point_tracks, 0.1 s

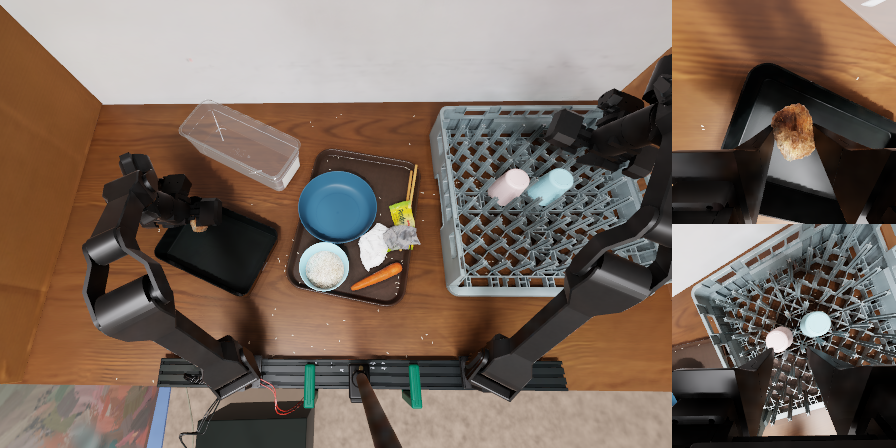R 483 -141 649, 0 6 100, 91 41 -3, 39. L -350 -11 801, 11 17 98, 99 -4 -10, 38. Camera 798, -2 -35 -94
0: (624.7, 135.5, 0.529)
1: (558.0, 149.6, 0.650)
2: (584.9, 161.1, 0.648)
10: (168.1, 209.4, 0.684)
11: (208.8, 219.1, 0.798)
12: (187.1, 220.1, 0.804)

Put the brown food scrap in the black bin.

0: (624.6, 135.6, 0.529)
1: (557.8, 149.6, 0.650)
2: (585.1, 161.3, 0.648)
10: (171.7, 211.9, 0.699)
11: (210.0, 221.3, 0.813)
12: (191.3, 222.1, 0.819)
